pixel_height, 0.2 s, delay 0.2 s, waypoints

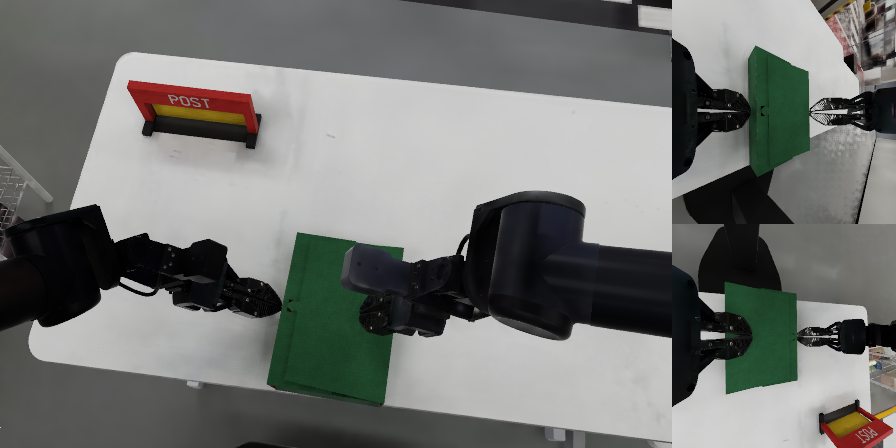R 51 829 188, -41 91 7, 17 0 99, 0. L -102 891 218, 73 67 -12, -16 0 -99, 0. Camera 926, 0 93 37, 100 0 0

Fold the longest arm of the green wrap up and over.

R379313099501500499500 L271305035500500500500
